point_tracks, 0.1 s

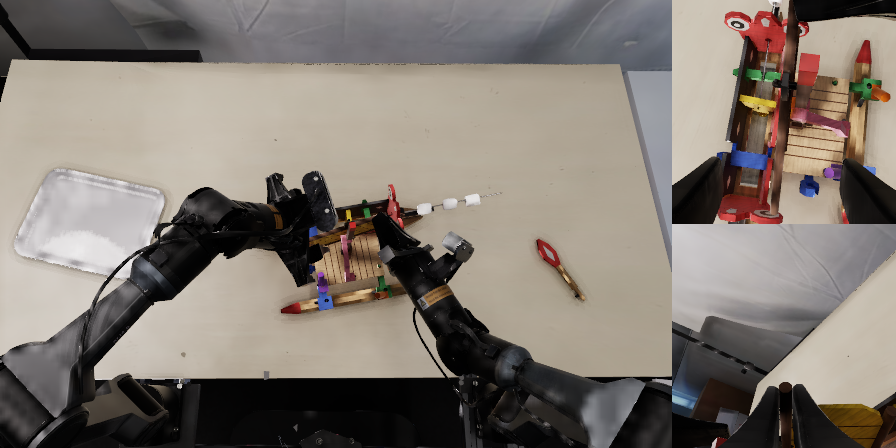R 74 -2 762, -48 -79 38, 47 13 87, 6. L -33 10 749, 44 6 89, 31 93 -21, 60. Camera 933, 2 -34 -94
0: (426.3, 286.9, 0.716)
1: (380.4, 221.4, 0.750)
2: (386.9, 223.7, 0.773)
10: (270.3, 226.9, 0.641)
11: (322.2, 255.2, 0.740)
12: (306.8, 206.9, 0.757)

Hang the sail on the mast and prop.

0: (426.3, 287.0, 0.716)
1: (381.2, 221.8, 0.753)
2: (386.1, 223.5, 0.771)
10: (270.3, 226.8, 0.641)
11: (322.2, 255.3, 0.740)
12: (306.8, 206.8, 0.757)
